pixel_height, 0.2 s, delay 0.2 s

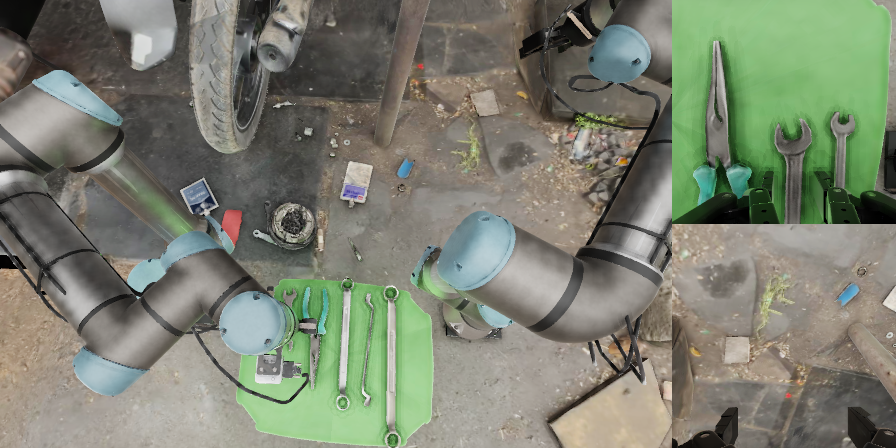R 458 591 640, -11 90 43, -97 -1 -22, 88. L -97 754 69, 0 100 9, -100 0 5, 36. Camera 1049, 1 93 36, 100 -1 0

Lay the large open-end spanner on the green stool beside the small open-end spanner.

L284323329500500500499
